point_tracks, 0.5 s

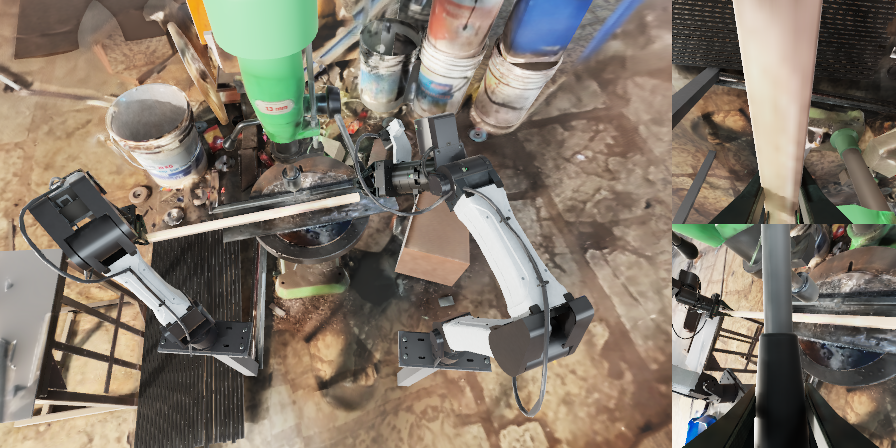R 55 -86 746, -74 0 68, 67 -9 73, 27. L -510 40 978, 16 44 88, -23 -85 47, 19. Camera 901, 0 -48 -88
0: (415.7, 176.8, 0.665)
1: (355.9, 181.7, 0.729)
2: (370.4, 181.7, 0.763)
10: (112.2, 218.4, 0.872)
11: (143.7, 232.8, 0.987)
12: (143.5, 245.5, 0.968)

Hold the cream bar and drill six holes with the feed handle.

0: (415.6, 176.9, 0.663)
1: (360.0, 181.6, 0.737)
2: (366.1, 181.3, 0.752)
10: (113.3, 219.2, 0.877)
11: (145.0, 237.1, 0.987)
12: (144.7, 243.6, 0.977)
